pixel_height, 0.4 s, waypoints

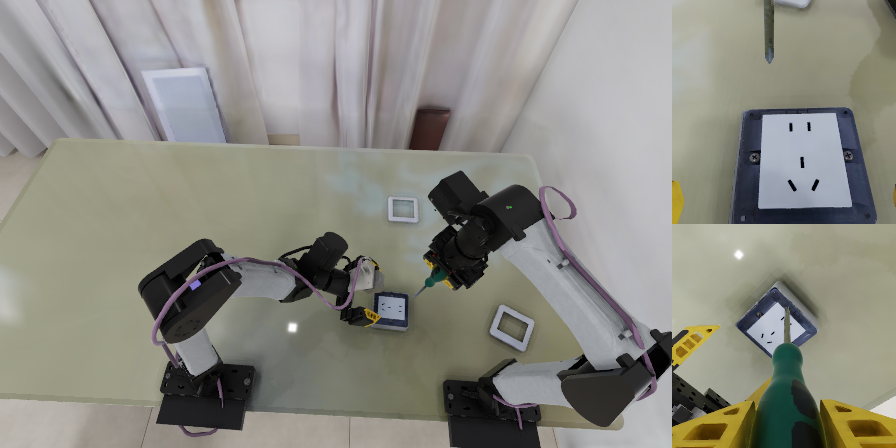R 206 653 306, -11 99 9, 64 14 -76, 29. L 95 813 319, 86 50 -11, -12 0 -99, 94. Camera 895, 0 84 54, 100 0 0

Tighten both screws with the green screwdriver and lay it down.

R446271240502502494471 L376300067499497503501
